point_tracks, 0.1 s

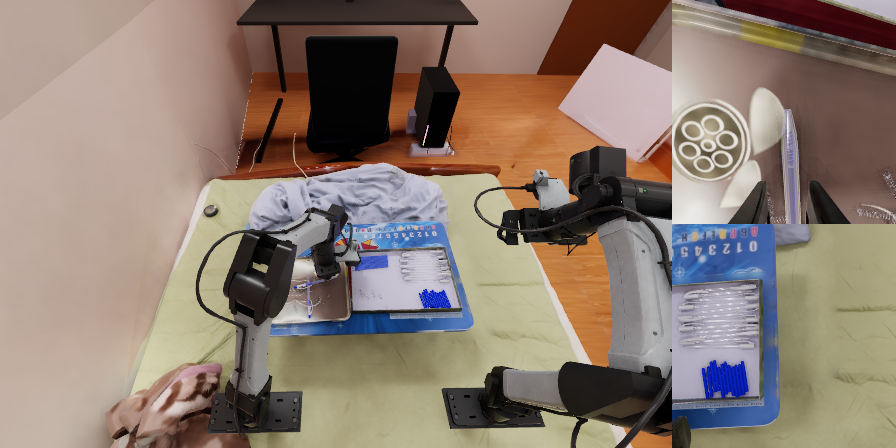R 404 20 620, 2 20 98, 100 1 -3, 98. L -29 152 879, 2 64 77, 28 73 -62, 19. Camera 804, -2 -65 -76
0: (567.4, 221.4, 0.503)
1: (496.9, 233.2, 0.622)
2: (553.1, 233.5, 0.619)
10: (324.6, 251.5, 0.787)
11: (328.2, 279.6, 0.867)
12: (324.8, 268.7, 0.891)

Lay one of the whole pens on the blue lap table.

10: (324.9, 255.4, 0.801)
11: (328.8, 282.5, 0.881)
12: (325.2, 271.8, 0.905)
